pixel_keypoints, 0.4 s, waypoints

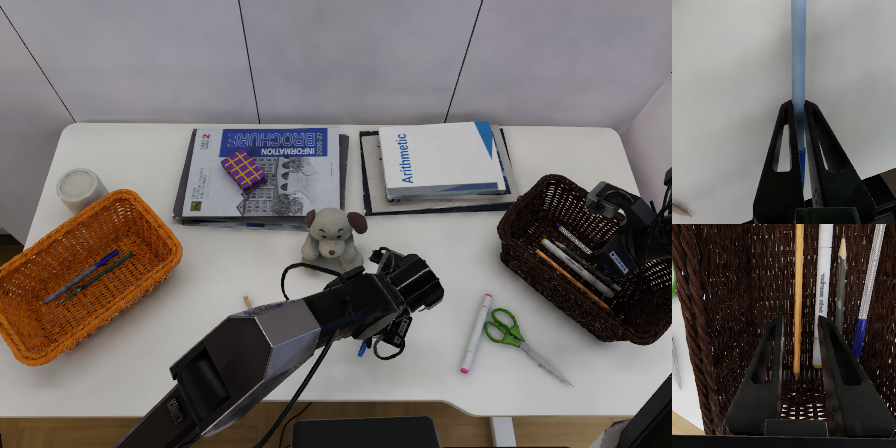R 426 48 845, -27 22 94, 73 -59 35, 24. L 64 159 846, 10 23 97, 91 38 -19, 8. Camera 873, 2 -49 -87

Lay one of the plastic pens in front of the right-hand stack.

R819522500749556499765530501 L565657543569663539558656537
